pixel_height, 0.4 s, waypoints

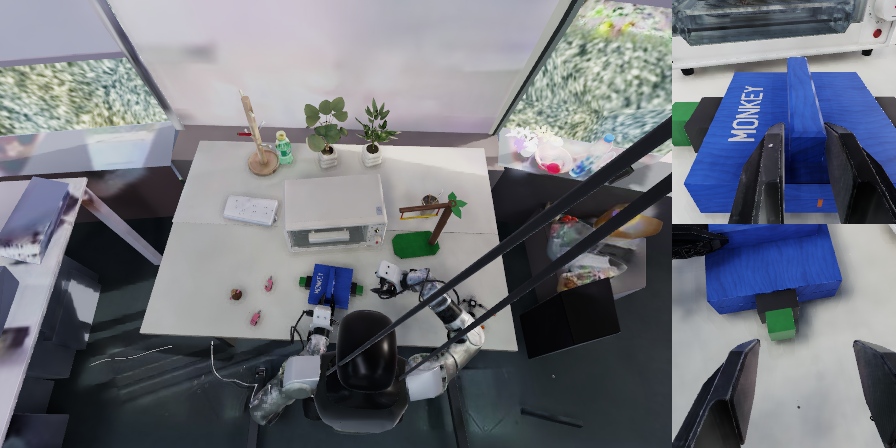R 112 1050 361, -71 67 23, 32 1 95, 50. L -33 1088 328, 15 18 97, 99 1 -15, 18. Camera 1137, -1 88 47, 100 1 0

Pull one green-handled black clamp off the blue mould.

R378286079499491497500 L332299045500503501482
